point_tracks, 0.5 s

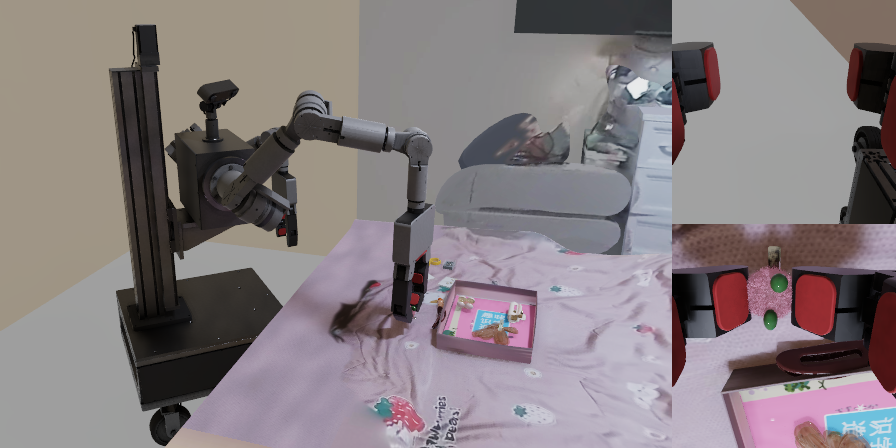R 195 237 1743, -1 94 35, 46 -30 83, 7. L -211 60 2805, 2 94 34, 38 30 -87, 106. Base. Head -52 38. Camera 859, 0 -94 -34
0: (412.0, 272.1, 1.701)
1: (407.8, 315.5, 1.732)
2: (411.5, 311.3, 1.754)
10: (285.2, 211.4, 2.765)
11: (291.3, 242.9, 2.750)
12: (282.0, 233.3, 2.860)
base: (0.000, 0.000, 0.000)
head: (-0.909, 0.662)

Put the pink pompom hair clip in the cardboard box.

0: (414.0, 249.9, 1.680)
1: (410.8, 293.7, 1.714)
2: (413.6, 290.7, 1.730)
head: (-0.907, 0.662)
